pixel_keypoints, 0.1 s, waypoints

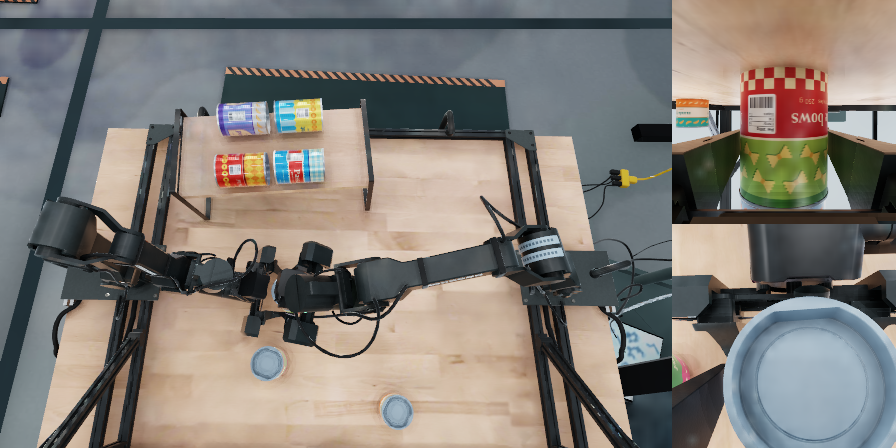R -94 138 782, -64 13 75, 18 -93 32, 79. L -95 159 845, 91 26 33, 15 -93 33, 63. Camera 899, 1 -33 -95

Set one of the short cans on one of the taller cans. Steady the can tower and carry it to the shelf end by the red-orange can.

R496599457451640461463560465 L402593500459589496454631505
